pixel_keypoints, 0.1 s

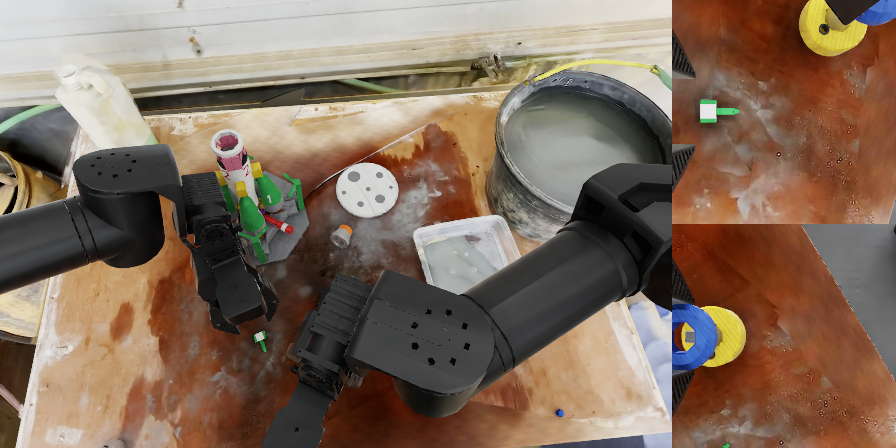R -12 204 634, -2 43 90, -90 -39 17, 45. L -138 152 710, 10 64 76, -92 36 -17, 46. Camera 761, 0 -44 -90

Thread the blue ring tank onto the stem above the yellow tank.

R492690514498716518486706506 L394580500398651501434629499
